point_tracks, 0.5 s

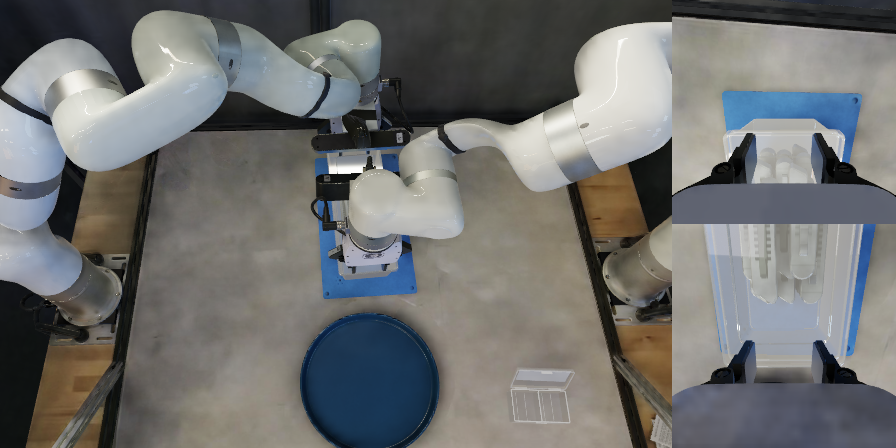R 60 73 948, 1 40 92, 100 -8 3, 49. L 37 -161 1061, 1 46 89, 100 -8 3, 50. Camera 978, -1 -43 -90
0: (372.1, 239.5, 0.838)
1: (349.9, 264.7, 0.947)
2: (386.8, 261.6, 0.949)
10: (355.1, 108.9, 0.955)
11: (370.2, 145.8, 1.062)
12: (337.0, 148.3, 1.060)

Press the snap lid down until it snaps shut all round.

0: (372.0, 242.5, 0.842)
1: (349.7, 267.3, 0.952)
2: (387.0, 264.1, 0.953)
10: (354.8, 110.4, 0.960)
11: (370.0, 146.9, 1.068)
12: (336.6, 149.5, 1.065)
